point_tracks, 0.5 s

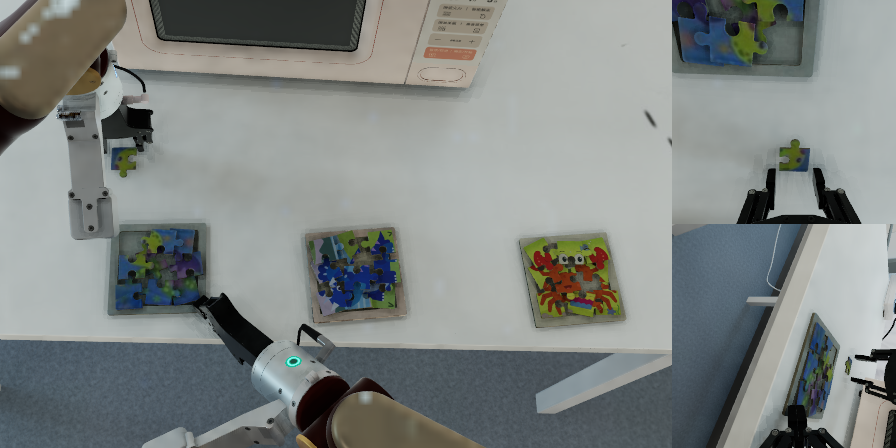R -149 91 897, -62 -35 70, -30 -72 -62, 0. L -256 -97 952, -7 25 97, -99 6 -9, 37. Camera 892, 8 -36 -93
0: (262.2, 355.0, 0.812)
1: (206.1, 311.2, 0.903)
2: (198.9, 299.4, 0.890)
10: (99.0, 103.1, 0.836)
11: (96.7, 143.9, 0.950)
12: (145.1, 141.6, 0.955)

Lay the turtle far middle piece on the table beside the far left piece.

0: (262.2, 355.1, 0.812)
1: (206.1, 311.2, 0.903)
2: (198.9, 299.4, 0.890)
10: (113.5, 133.1, 0.805)
11: (113.7, 176.1, 0.919)
12: (162.9, 176.8, 0.920)
